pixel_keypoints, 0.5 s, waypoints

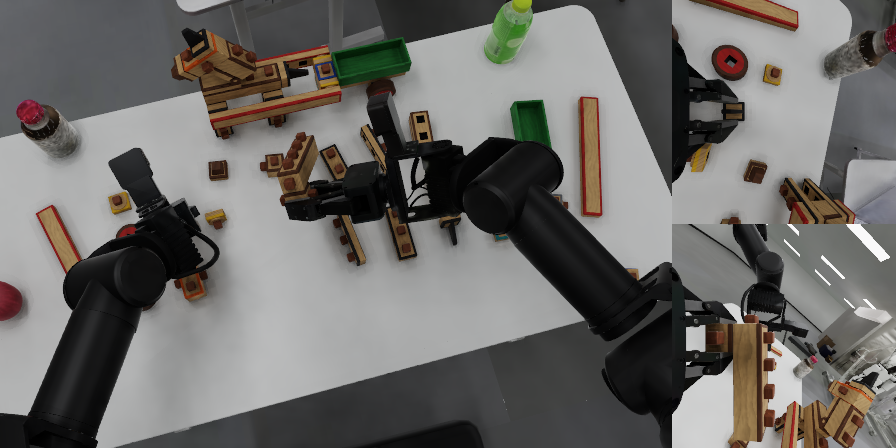R -53 -30 892, -96 15 25, 14 -50 86, 31. L -275 -13 1044, -24 -18 95, 87 -47 13, 24. Camera 1045, 0 -28 -96

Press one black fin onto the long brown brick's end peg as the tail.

R545447499461472515464463485 L334504514345477512324492513
